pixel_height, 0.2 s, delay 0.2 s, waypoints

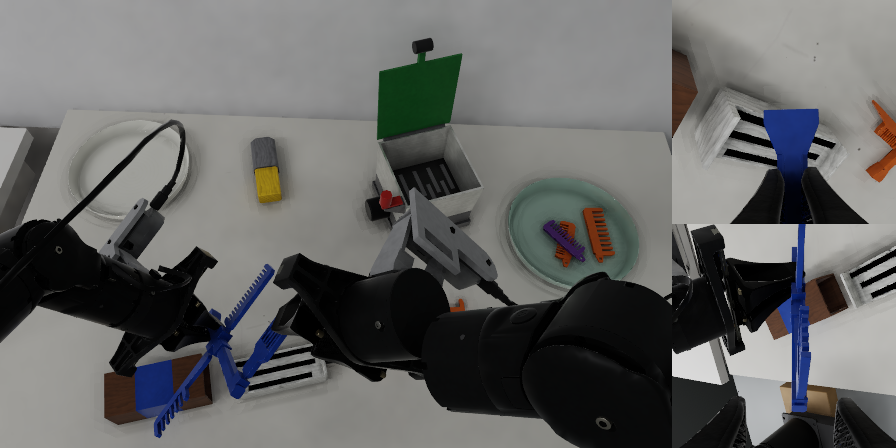R -24 412 141, -62 76 17, 71 64 -27, 39. L -142 567 200, 46 89 8, 59 -37 71, 12. Camera 688, 0 86 51, 100 0 0

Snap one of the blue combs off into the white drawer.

R307336270500501499501 L209328120499500499488
